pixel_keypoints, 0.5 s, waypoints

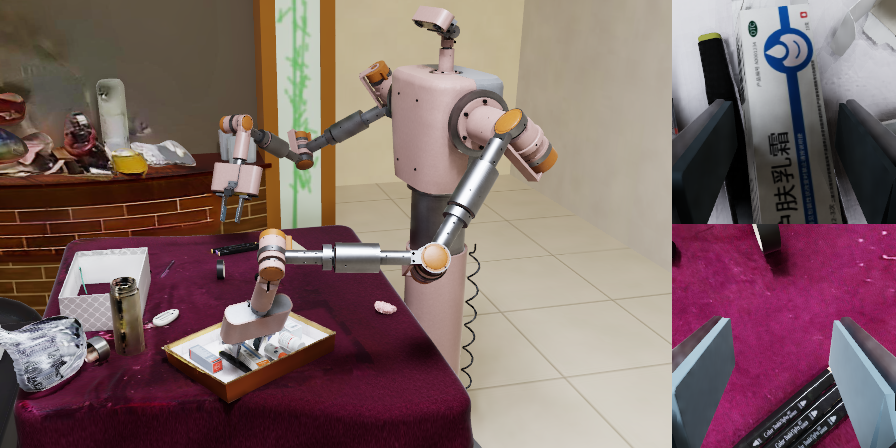R -311 -18 2150, -14 98 -13, -96 -10 24, 40. L -200 277 1628, -26 64 72, 86 -18 47, 42. Camera 857, 0 -94 -34

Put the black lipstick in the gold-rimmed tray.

R401432500406492499385489500 L422611508424651508396663505
